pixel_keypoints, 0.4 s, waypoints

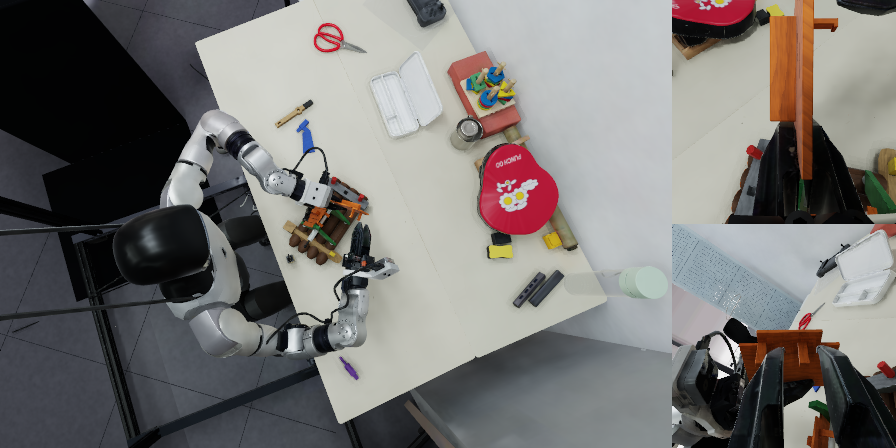R 60 9 832, 13 -98 18, 58 22 78, 20. L 15 -42 888, 87 32 37, -34 94 -2, 2. Camera 1040, 0 -19 -98

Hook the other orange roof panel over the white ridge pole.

R523595492524511490535518497 L461447500506478500507469500
